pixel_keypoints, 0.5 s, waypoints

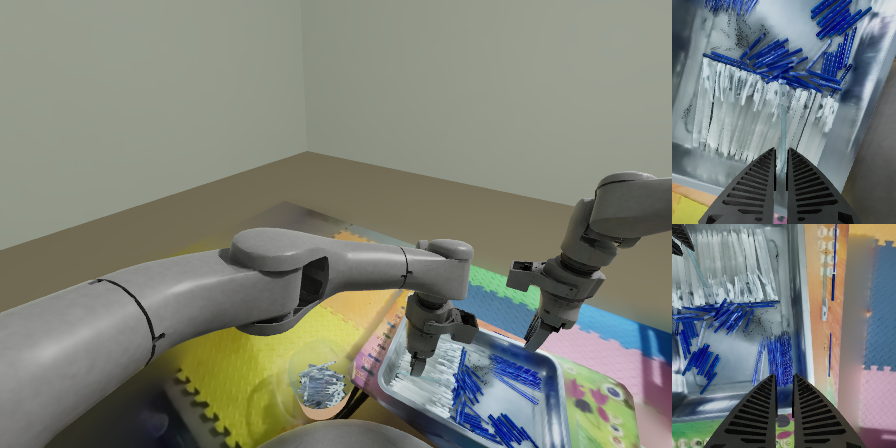R 458 278 639, 3 84 54, 57 -46 68, 21. L 192 351 659, 1 85 53, -22 52 -83, 14. Base. Camera 677, 1 -87 -50

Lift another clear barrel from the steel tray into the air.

R713626500692688496694665503 L586674505578733500578708509 B500500500
